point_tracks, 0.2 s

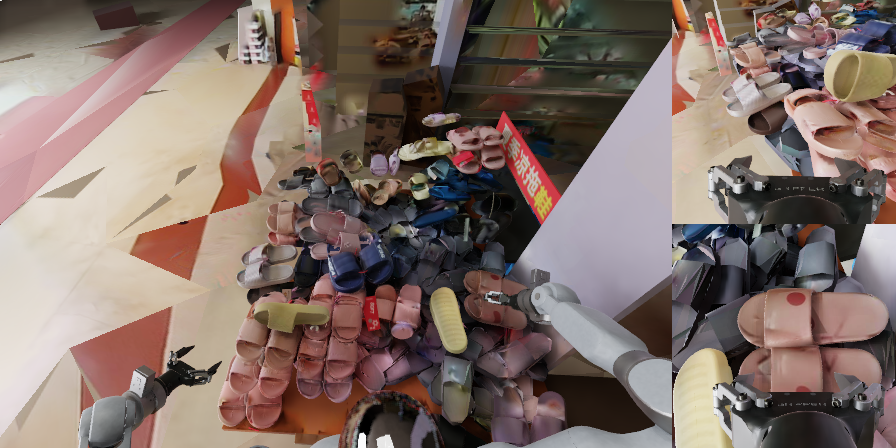R 556 271 1098, 0 25 97, 96 28 -7, 98. L -383 387 954, 34 -14 93, 90 33 -28, 102. Camera 1263, 1 -69 -72
0: (516.6, 302.1, 0.982)
1: (480.4, 297.6, 1.102)
2: (514.4, 307.8, 1.094)
10: (175.5, 376.7, 0.843)
11: (224.4, 362.5, 0.937)
12: (192.4, 344.4, 0.971)

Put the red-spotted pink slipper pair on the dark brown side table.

0: (514.5, 300.9, 0.998)
1: (479.2, 296.7, 1.118)
2: (512.7, 306.7, 1.110)
